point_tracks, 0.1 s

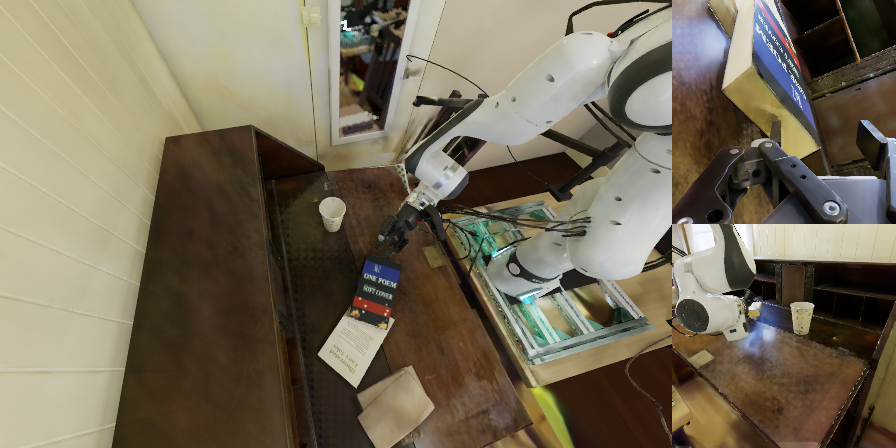R 137 84 719, -65 74 -15, -48 -56 -67, 62. Camera 746, 1 -52 -85
0: (404.9, 222.3, 0.737)
1: (385.6, 257.7, 0.746)
2: (376.1, 244.7, 0.691)

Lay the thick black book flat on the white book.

0: (397.5, 213.0, 0.777)
1: (381.2, 247.8, 0.778)
2: (367.4, 232.2, 0.740)
